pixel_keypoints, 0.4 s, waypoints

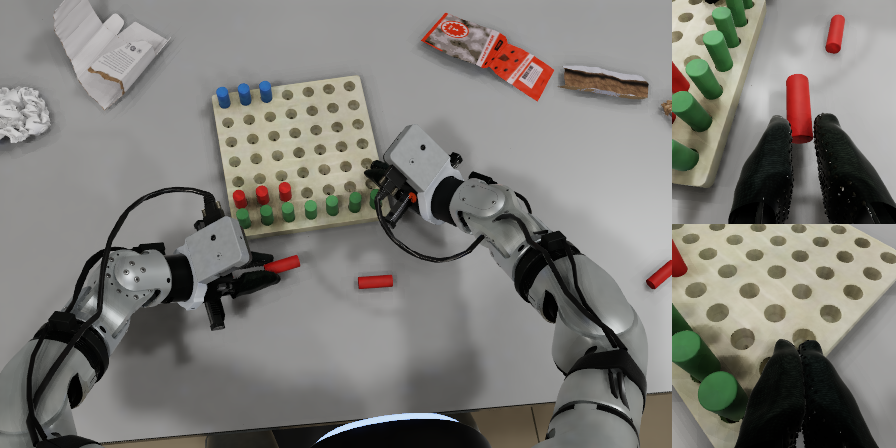R 47 -61 1020, -70 -32 64, 59 -77 26, 0. L -74 49 960, 80 -6 59, 32 89 -34, 12. Camera 963, 0 -34 -94

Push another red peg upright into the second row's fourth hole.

R619473502535440504545420504 L334580498438574499432550495
